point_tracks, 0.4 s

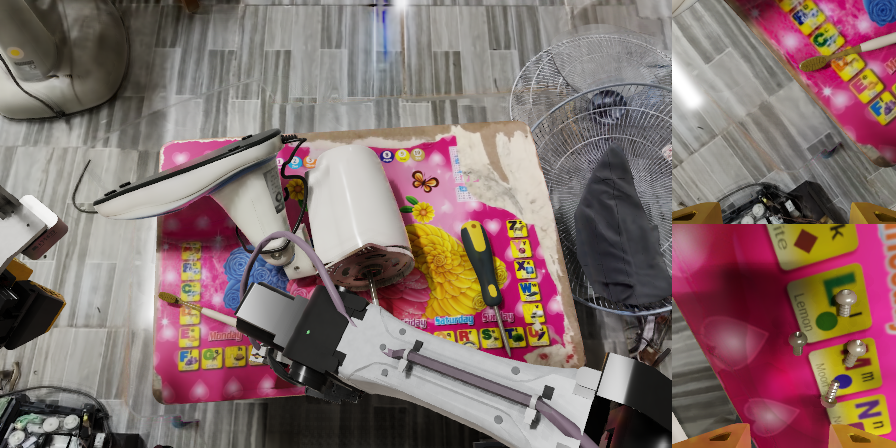R 14 182 666, 9 36 93, 23 -92 33, 25. L -303 64 514, 21 6 98, 80 56 -21, 40. Camera 739, 0 -33 -94
0: (339.4, 352.1, 0.555)
1: (343.0, 381.1, 0.659)
2: (350.8, 346.2, 0.674)
10: (-86.9, 296.2, 0.396)
11: (55.2, 305.3, 0.507)
12: (14.6, 269.9, 0.520)

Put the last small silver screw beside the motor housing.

0: (357.9, 339.1, 0.479)
1: (349.2, 379.2, 0.582)
2: (361.6, 322.9, 0.603)
10: (-87.0, 296.2, 0.396)
11: (54.9, 305.1, 0.507)
12: (14.6, 270.0, 0.520)
